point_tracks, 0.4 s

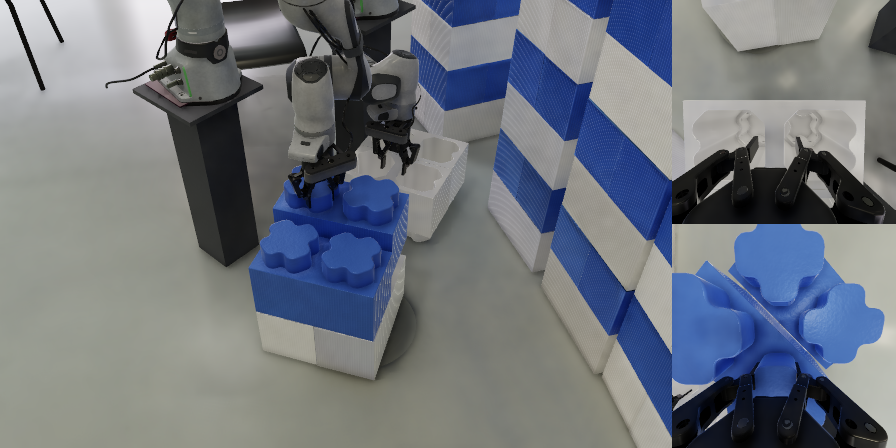R -38 -59 1534, 3 73 68, -90 31 -30, 55. L 169 -163 1893, -4 81 58, -88 -31 37, 63. Camera 1353, -4 -74 -67
0: (317.3, 159.4, 1.452)
1: (334.0, 194.8, 1.545)
2: (305.7, 204.3, 1.523)
10: (397.2, 132.2, 1.823)
11: (380.6, 164.8, 1.908)
12: (406.3, 172.6, 1.877)

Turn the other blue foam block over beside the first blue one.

0: (317.0, 168.1, 1.461)
1: (326.1, 206.1, 1.546)
2: (313.0, 210.4, 1.536)
10: (398.2, 135.7, 1.831)
11: (381.9, 168.3, 1.916)
12: (407.7, 175.8, 1.885)
